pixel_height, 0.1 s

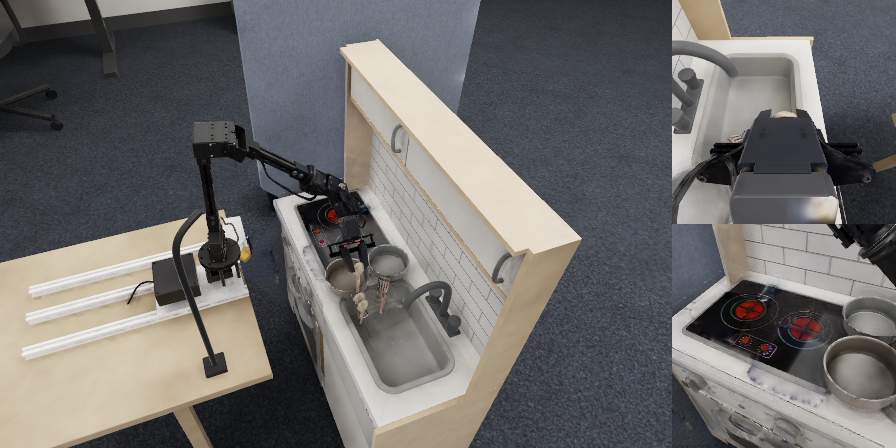R 44 739 621, 26 61 -75, -94 -1 -33, 26. Camera 864, 0 71 71, 100 0 0

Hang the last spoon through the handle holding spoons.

R357266120500500500474
